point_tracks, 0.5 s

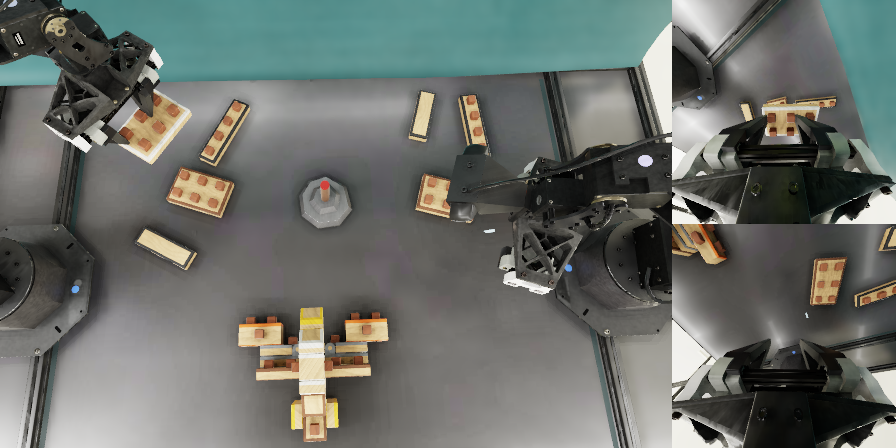R 236 22 577, 0 31 95, 29 -91 29, 50. L -285 -142 608, -7 27 96, 51 -81 27, 45. Camera 704, 1 -29 -96
0: (558.6, 210.5, 0.463)
1: (509.6, 266.0, 0.566)
2: (518.7, 216.9, 0.587)
10: (91.0, 69.6, 0.493)
11: (146.4, 105.1, 0.616)
12: (116.6, 140.2, 0.599)

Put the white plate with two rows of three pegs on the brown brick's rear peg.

0: (558.7, 210.5, 0.462)
1: (509.7, 265.9, 0.566)
2: (518.7, 217.0, 0.587)
10: (192.1, 134.3, 0.450)
11: (224.0, 165.7, 0.569)
12: (211.5, 174.8, 0.566)
